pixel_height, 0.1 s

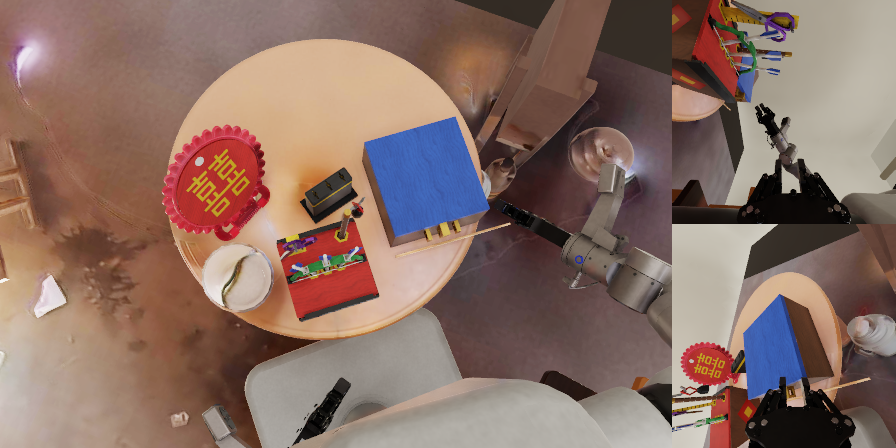R 300 1032 280, -60 55 58, 66 75 -2, 20. L 10 921 -23, 57 1 82, -8 -100 6, 20. Camera 1176, 0 97 24, 100 0 0

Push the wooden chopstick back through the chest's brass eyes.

R506212134497517509501 L342387255500500500501
